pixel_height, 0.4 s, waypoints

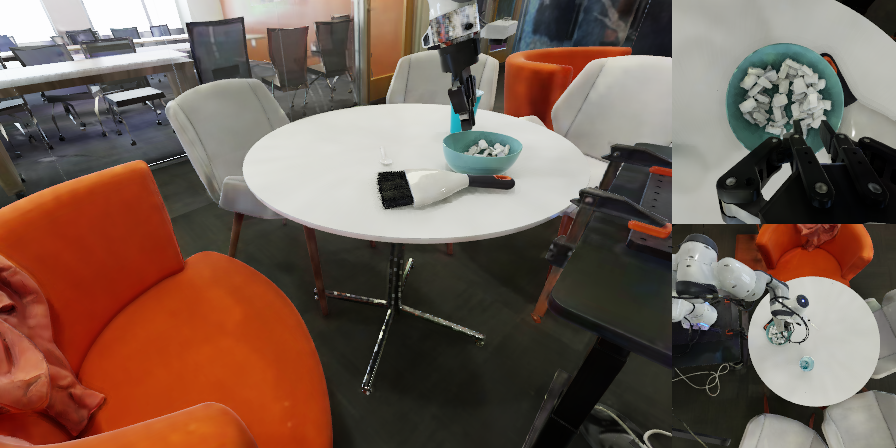R 279 239 728, 25 95 -17, -51 -2 -86, 27. Camera 359, -3 56 83, 100 6 0

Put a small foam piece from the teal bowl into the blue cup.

R467126107502499499499
